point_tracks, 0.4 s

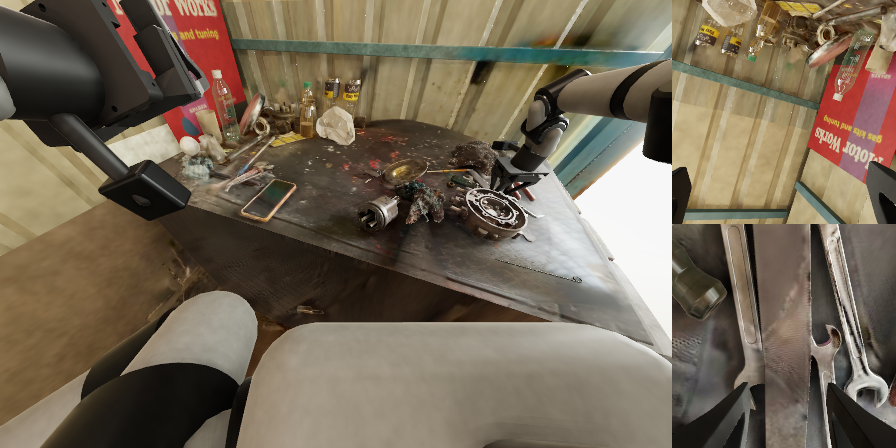R 470 -94 577, 0 61 79, 100 -2 2, 40. L -187 -140 218, 1 -43 90, -94 30 16, 89. Base. Camera 373, 0 -70 -71
0: (532.2, 154.1, 0.482)
1: (489.6, 191.3, 0.577)
2: (510.2, 190.9, 0.578)
10: (-9.9, 61.9, 0.110)
11: (124.6, 114.3, 0.227)
12: (206.0, 74.4, 0.210)
base: (0.000, 0.000, 0.000)

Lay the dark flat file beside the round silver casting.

0: (529.0, 158.4, 0.490)
1: (487.4, 194.5, 0.585)
2: (507.6, 194.1, 0.586)
